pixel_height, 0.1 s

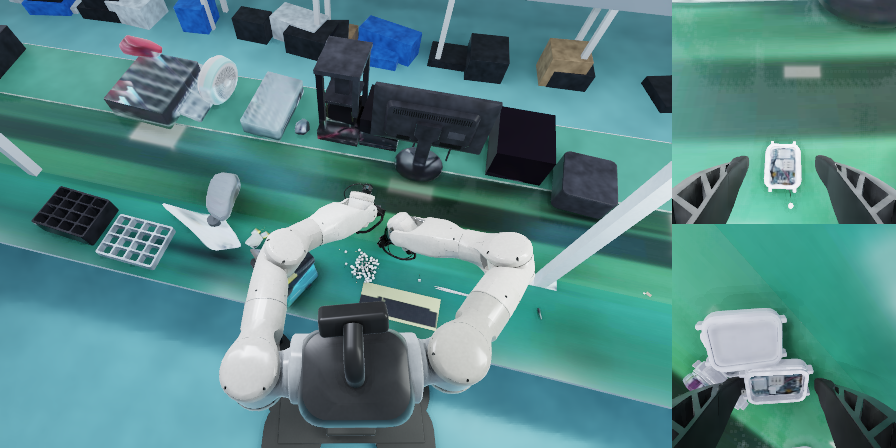R 175 1184 632, -2 90 44, -83 23 -51, 55. L 82 1147 718, 16 82 54, 96 0 -28, 51. Camera 1211, -2 87 49, 100 2 0

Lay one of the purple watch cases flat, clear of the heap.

R391233024500500501480 L366208063500500500501
